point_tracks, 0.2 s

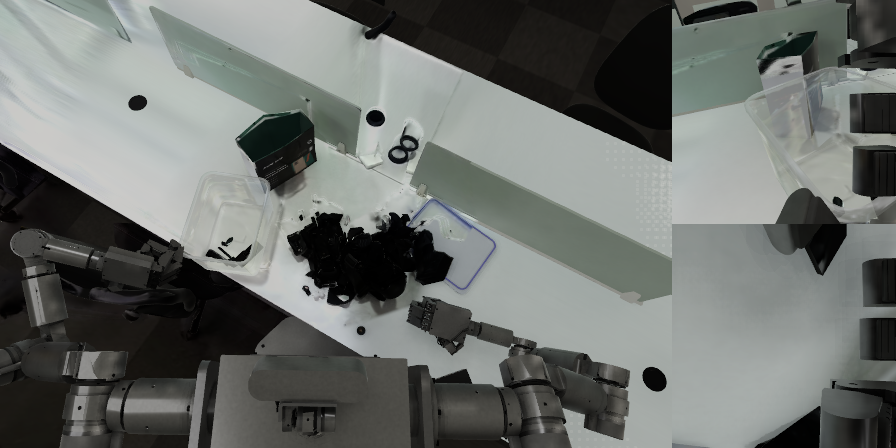R 287 298 1314, -11 13 99, 70 71 -1, 33, tips -60 -69 135, -66 -108 131, -42 -126 131, -6 -90 63. L -468 70 1113, -1 -51 86, 100 -1 1, 21, tips -58 92 118, -57 117 115, -34 141 123, -11 105 32. Camera 1348, 1 -35 -94
0: (440.5, 322.6, 1.196)
1: (421.0, 312.5, 1.314)
2: (432.9, 324.4, 1.314)
3: (-0.060, -0.069, 0.135)
4: (-0.066, -0.108, 0.131)
5: (-0.042, -0.126, 0.131)
6: (-0.006, -0.090, 0.063)
10: (143.5, 278.2, 1.010)
11: (168.7, 250.2, 1.114)
12: (153.1, 250.3, 1.113)
13: (-0.058, 0.092, 0.118)
14: (-0.057, 0.117, 0.115)
15: (-0.034, 0.141, 0.123)
16: (-0.011, 0.105, 0.032)

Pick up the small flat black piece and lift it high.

0: (441.1, 323.1, 1.197)
1: (421.4, 312.9, 1.316)
2: (433.5, 325.1, 1.315)
3: (-0.060, -0.069, 0.134)
10: (143.5, 278.2, 1.010)
11: (169.1, 250.1, 1.113)
12: (152.8, 250.1, 1.113)
13: (-0.057, 0.093, 0.118)
14: (-0.057, 0.116, 0.115)
15: (-0.033, 0.140, 0.122)
